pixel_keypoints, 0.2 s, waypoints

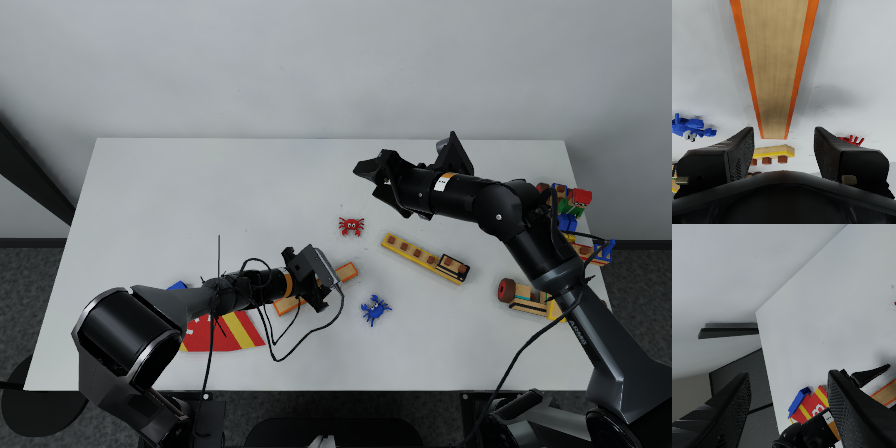R 57 -68 650, -66 -22 72, 55 52 65, 52. L -19 105 884, 60 -3 80, -53 -77 37, 52. Camera 884, 1 -42 -91

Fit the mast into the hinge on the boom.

R588457545517427551541473541 L436578487464543491484582496
